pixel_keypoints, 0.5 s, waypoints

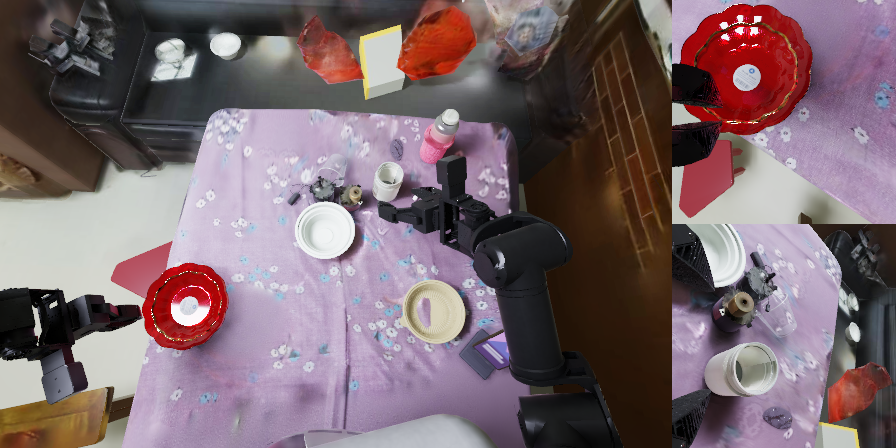R 138 -68 827, -44 -33 83, 88 -32 34, 92. L -435 203 745, 15 26 95, -89 45 2, 12. Camera 887, 0 -33 -94

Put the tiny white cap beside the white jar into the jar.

R597469569556471594595455566 L254640499292646500308634499
